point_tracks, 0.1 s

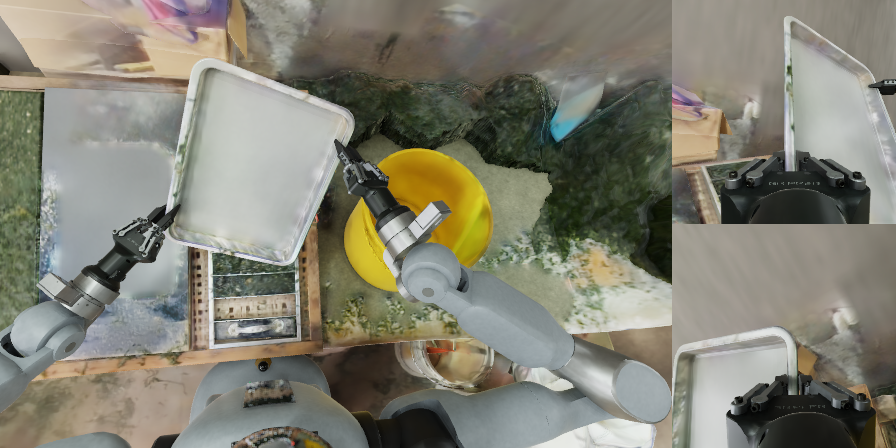R 9 -154 687, -50 -81 32, 67 -13 73, 13. L -325 -36 717, 56 -75 35, 83 53 -18, 13. Camera 1106, 19 -35 -91
0: (374.1, 192.3, 0.648)
1: (334.9, 143.3, 0.675)
2: (346.4, 144.0, 0.699)
10: (127.8, 252.7, 0.675)
11: (179.8, 210.3, 0.714)
12: (167.3, 201.6, 0.720)

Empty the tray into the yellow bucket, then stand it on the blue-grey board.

0: (344.5, 185.9, 0.667)
1: (308.1, 144.6, 0.711)
2: (315.5, 145.2, 0.725)
10: (111.6, 263.1, 0.691)
11: (160.6, 219.5, 0.739)
12: (153.6, 215.2, 0.744)
